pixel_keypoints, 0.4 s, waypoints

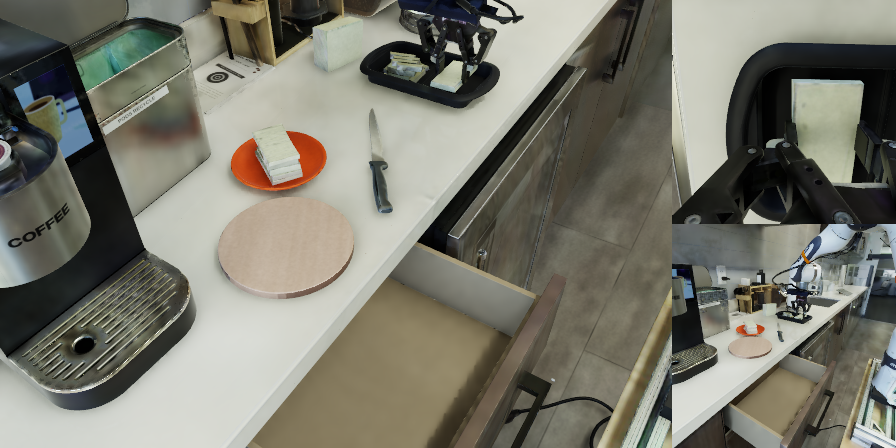R 210 -271 1084, 6 74 66, -82 -34 45, 46. Camera 790, -5 -73 -68

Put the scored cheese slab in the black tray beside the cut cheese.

R619193517620290526606285509
